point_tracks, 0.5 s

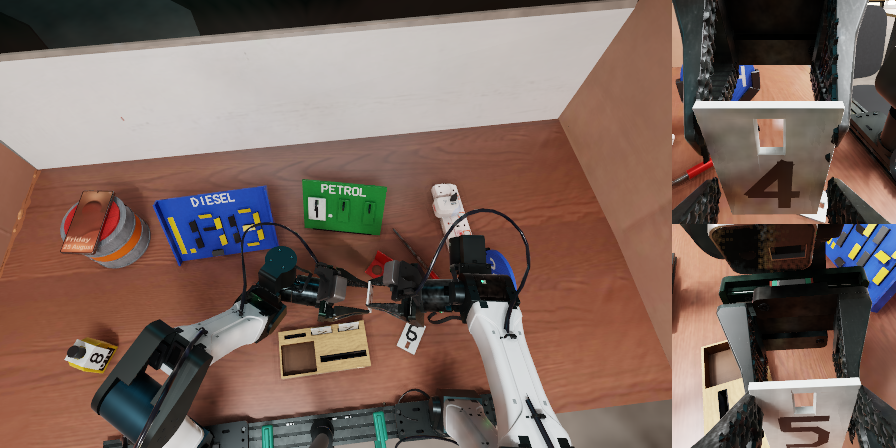R 74 135 682, -90 7 43, 14 -89 44, 43. L 59 149 717, 99 16 2, -14 89 -44, 47. Camera 878, -2 -45 -89
0: (439.4, 295.6, 0.630)
1: (373.3, 311.3, 0.668)
2: (376.3, 278.9, 0.696)
10: (306.0, 288.9, 0.715)
11: (363.5, 315.3, 0.702)
12: (367.0, 282.4, 0.732)

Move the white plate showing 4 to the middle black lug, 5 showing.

0: (428.5, 285.4, 0.627)
1: (365.4, 301.7, 0.674)
2: (368.3, 275.6, 0.699)
10: (285.8, 286.7, 0.712)
11: (343.2, 315.0, 0.699)
12: (347.4, 276.9, 0.735)
